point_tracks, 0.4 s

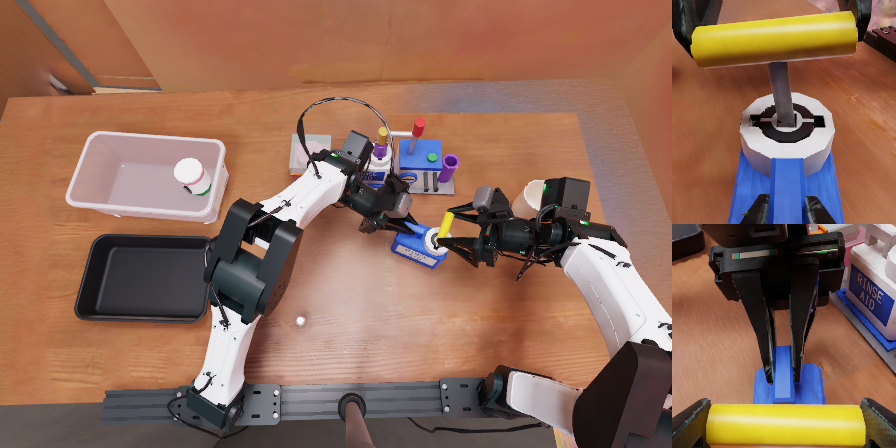R 210 6 682, -84 -14 53, 41 -80 43, 63. L 149 6 739, 86 48 18, -41 85 -32, 14. Camera 801, -1 -35 -94
0: (520.9, 237.4, 0.619)
1: (443.0, 245.6, 0.664)
2: (455.4, 209.3, 0.700)
10: (359.6, 197.4, 0.718)
11: (407.3, 234.4, 0.733)
12: (413.2, 219.9, 0.744)

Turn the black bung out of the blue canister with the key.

0: (522.6, 231.6, 0.620)
1: (447.9, 235.3, 0.672)
2: (451.9, 214.0, 0.684)
10: (358.8, 196.8, 0.718)
11: (407.9, 230.5, 0.736)
12: (411.3, 221.9, 0.743)
